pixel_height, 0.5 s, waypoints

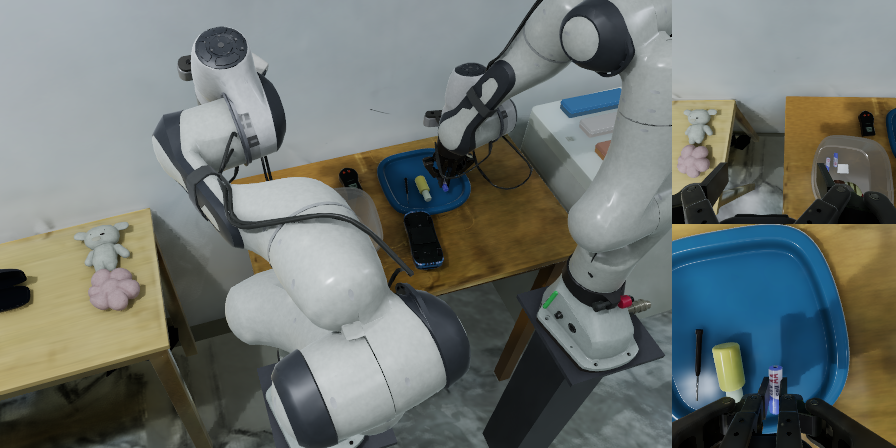R 286 1125 1089, -1 100 0, 99 1 14, 13. L -208 751 844, -15 87 48, 95 -1 31, 87. Camera 1164, 0 77 64, 100 0 0

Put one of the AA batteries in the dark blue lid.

R445186022502499500487
